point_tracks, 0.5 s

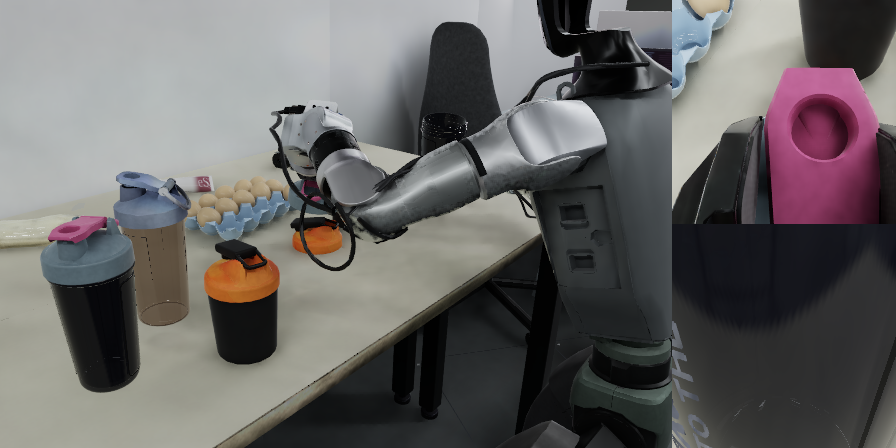R 203 -97 1145, -97 -7 23, 23 -48 85, 69. L -24 -85 925, 9 16 98, 98 17 -12, 34. Camera 411, 0 -93 -37
0: (499.1, 178.8, 1.118)
1: (435.1, 185.0, 1.107)
2: (438.9, 166.8, 1.182)
10: (311.1, 150.4, 0.807)
11: (337.5, 174.4, 0.921)
12: (305.0, 169.1, 0.928)

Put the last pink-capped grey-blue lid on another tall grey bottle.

0: (477.5, 181.2, 1.079)
1: (413.4, 187.0, 1.075)
2: (413.5, 173.0, 1.112)
10: (364.9, 106.2, 0.820)
11: (406.6, 132.7, 0.914)
12: (397.0, 128.2, 0.925)
